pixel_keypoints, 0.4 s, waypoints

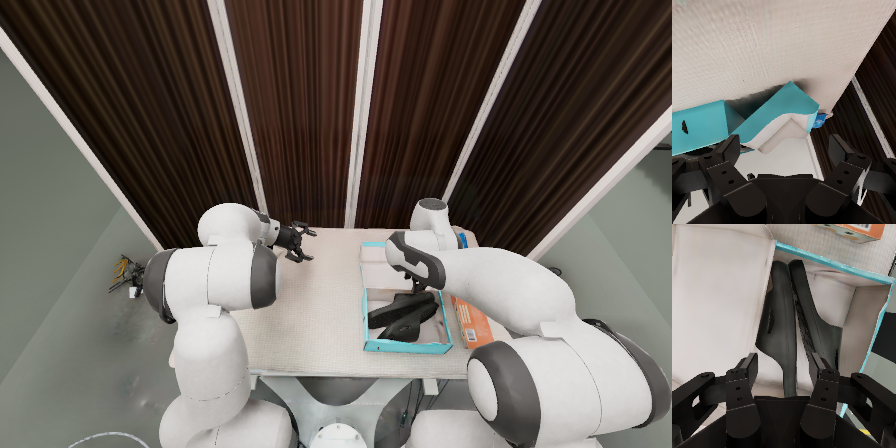R 248 192 972, 1 74 67, 22 65 -73, 49. L -84 82 1087, 82 32 48, 9 -90 43, 85. Camera 1060, 3 -65 -76

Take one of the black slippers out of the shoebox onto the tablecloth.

R567567488558589491567618482 L441513505474510495464551519
